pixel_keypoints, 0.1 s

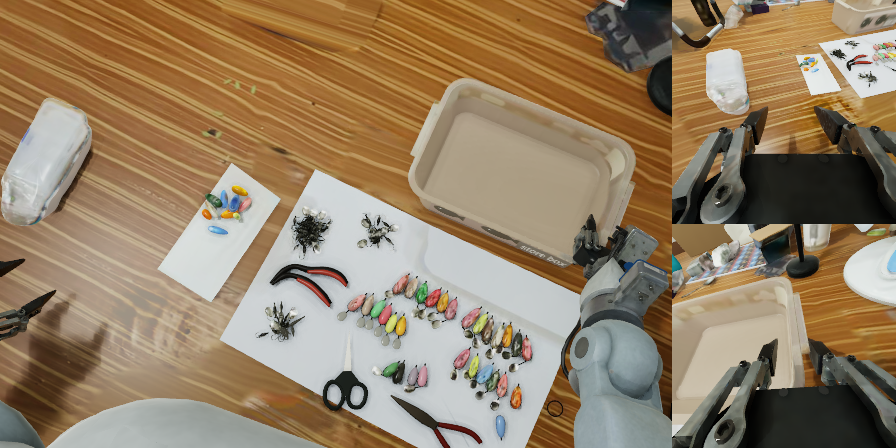R 401 2 1168, 22 -54 81, 89 45 6, 39. L -420 76 1080, 53 -40 75, 75 64 -18, 65. Camera 1196, 0 -27 -96

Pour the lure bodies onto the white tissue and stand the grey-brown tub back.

R771574493741485493790522494 L133645500223613500180550500
